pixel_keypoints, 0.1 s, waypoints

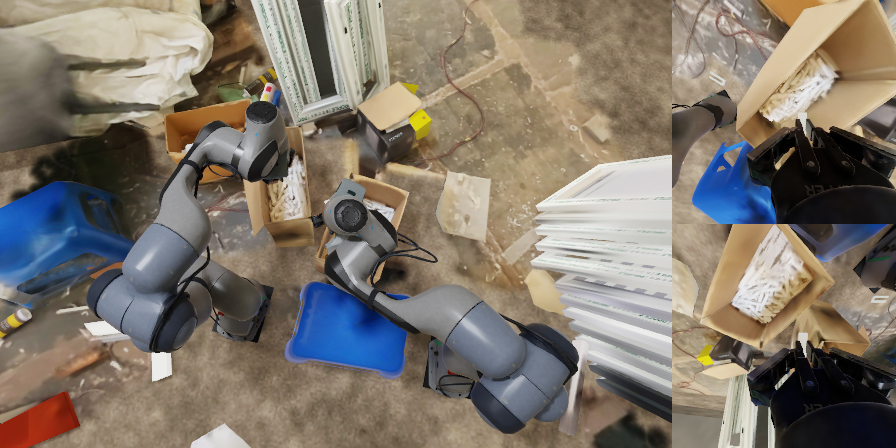R -12 -28 1124, -12 -3 99, -94 33 -11, 14. L -166 -147 1182, -1 30 96, 60 -76 24, 14. Camera 1444, 0 -28 -96

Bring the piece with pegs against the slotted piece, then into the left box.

R502489504500487503494490504 L440405516443424514439431517
